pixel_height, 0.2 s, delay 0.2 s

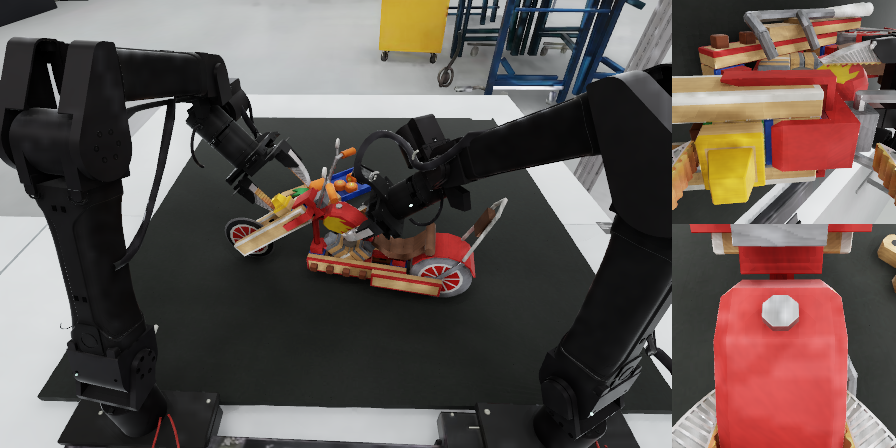R 28 436 497, -74 66 16, 22 1 98, 42. L -95 379 528, 68 71 -17, 70 -70 -15, 90. Camera 566, -1 66 76, 100 1 0

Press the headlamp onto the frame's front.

R354227128499500499459 L285191187503501501501
